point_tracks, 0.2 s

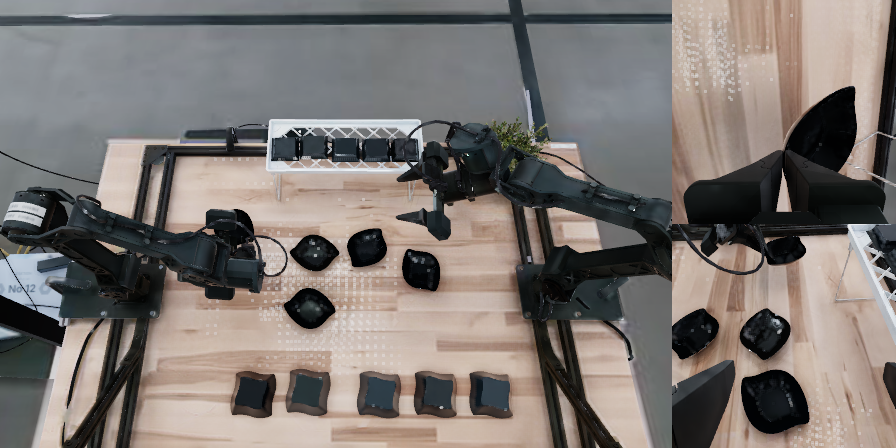R 130 -51 937, -83 18 53, 7 -91 40, 79. L -235 48 1051, 3 -22 98, 7 -97 -22, 2. Camera 1049, 0 -41 -91
0: (462.0, 184.7, 0.874)
1: (402.3, 221.2, 0.917)
2: (402.9, 176.0, 0.957)
10: (213.3, 261.9, 0.934)
11: (228.9, 241.0, 1.048)
12: (228.6, 250.8, 1.053)

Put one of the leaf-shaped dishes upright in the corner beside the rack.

0: (462.1, 184.8, 0.874)
1: (402.4, 221.4, 0.917)
2: (402.9, 176.0, 0.957)
10: (229.7, 240.7, 0.954)
11: (230.3, 223.9, 1.067)
12: (232.7, 232.4, 1.071)
